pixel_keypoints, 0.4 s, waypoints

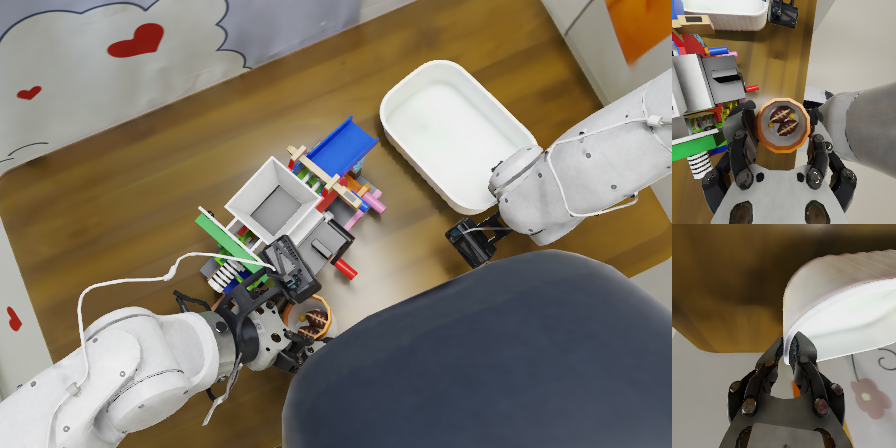R 270 -55 979, 13 -7 99, -65 -76 3, 7. L -25 118 787, 69 -9 72, 54 73 -43, 65. Camera 1030, 0 -21 -98

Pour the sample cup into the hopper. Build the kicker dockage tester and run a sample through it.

R642422512638428511629414510 L412619446501603462477567445
